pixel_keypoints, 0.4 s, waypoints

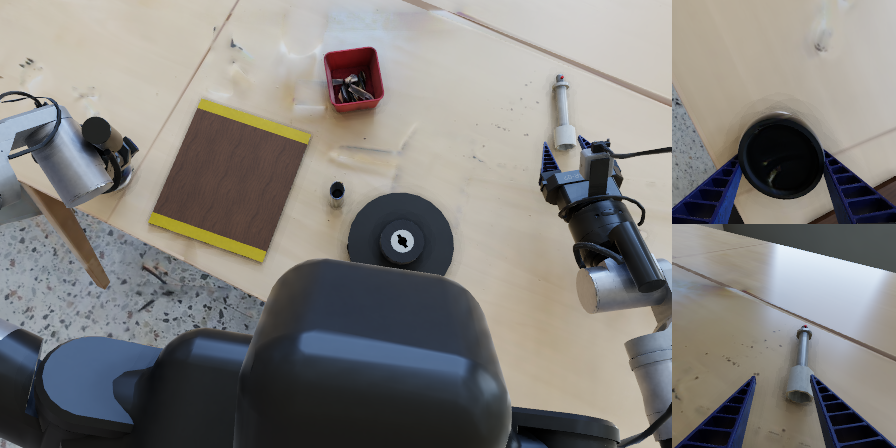R 391 -138 972, -11 -83 54, 98 -18 -7, 57. L -402 -91 1000, -22 -4 97, 75 -65 14, 72. Camera 983, 0 -22 -98

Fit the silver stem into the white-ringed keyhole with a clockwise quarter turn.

R752460504711378502753374505 L261418501285409498262436504
